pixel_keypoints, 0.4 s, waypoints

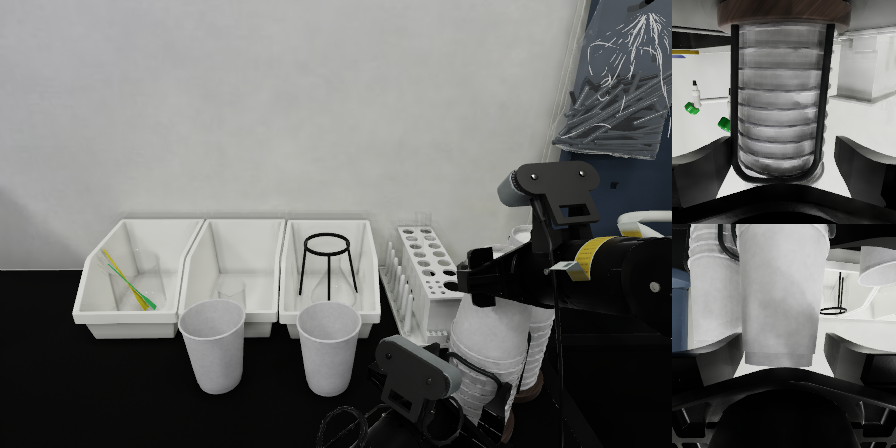R 182 51 484, -18 7 98, -98 8 -18, 80. L 151 174 516, 69 -31 65, -72 -32 61, 86. Camera 488, 2 -90 -44

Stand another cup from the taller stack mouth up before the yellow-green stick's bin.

R744575500704562499625576501 L572820519591692518675765516
